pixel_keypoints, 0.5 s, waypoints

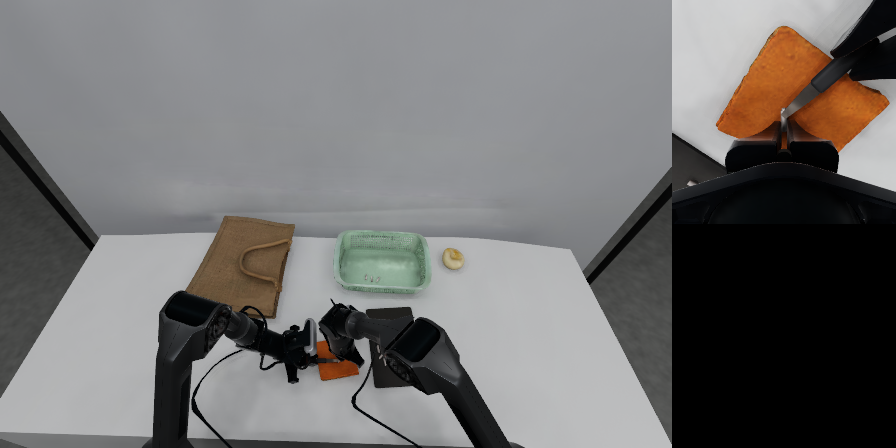R 19 360 984, 7 65 76, -71 -50 49, 4. L -63 366 967, 63 48 61, -5 -76 65, 13. Camera 989, -2 -67 -74

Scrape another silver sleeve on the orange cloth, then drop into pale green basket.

R508657490512688493508682489 L440684482473697480473708488
